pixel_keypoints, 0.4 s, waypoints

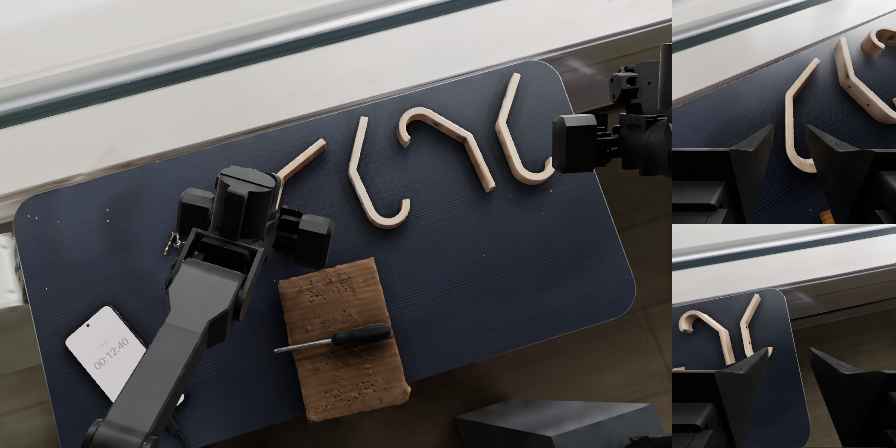R 331 -108 822, -3 -23 97, 100 -6 1, 46. L -88 -19 896, 14 -37 92, 97 22 -6, 36. Camera 904, 0 -24 -97

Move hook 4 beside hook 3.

R823384500749369500799364500 L407528477455480479407464480
